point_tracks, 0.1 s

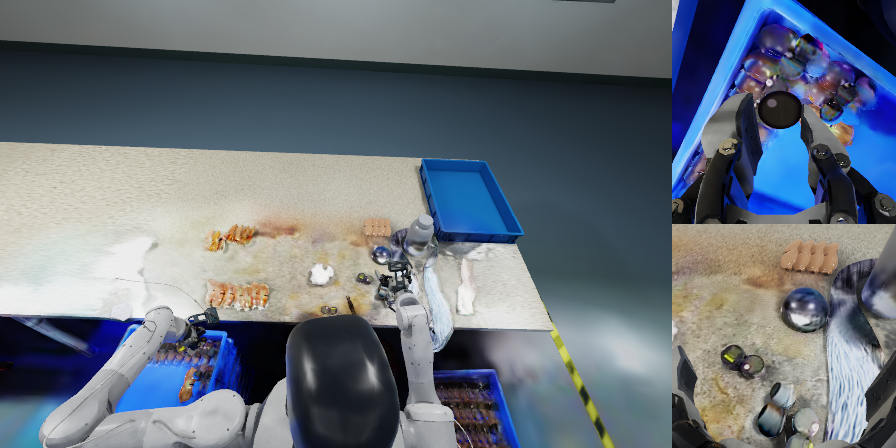R 223 181 1141, -15 -55 82, 99 -9 12, 126. L -520 450 1078, 15 55 82, 53 66 -53, 30. Camera 1363, 3 -65 -76
0: (400.4, 290.3, 1.043)
1: (373.2, 270.2, 1.133)
2: (407.7, 266.4, 1.150)
10: (182.9, 333.4, 0.980)
11: (203.2, 346.1, 1.065)
12: (199.7, 334.8, 1.092)

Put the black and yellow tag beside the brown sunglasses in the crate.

10: (173.6, 342.2, 0.966)
11: (194.6, 354.2, 1.051)
12: (191.7, 343.4, 1.076)
